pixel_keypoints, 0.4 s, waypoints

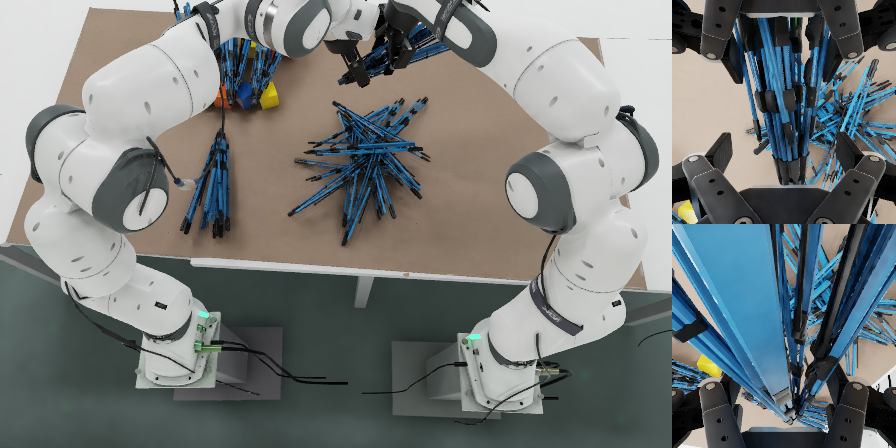R 104 -370 1045, -25 45 86, 35 87 -36, 67. L 49 -348 1043, 30 25 92, 34 87 -35, 88. Camera 1097, 0 -38 -93

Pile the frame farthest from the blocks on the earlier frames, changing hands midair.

R565191500542247493550270507 L506222500529297501513247499
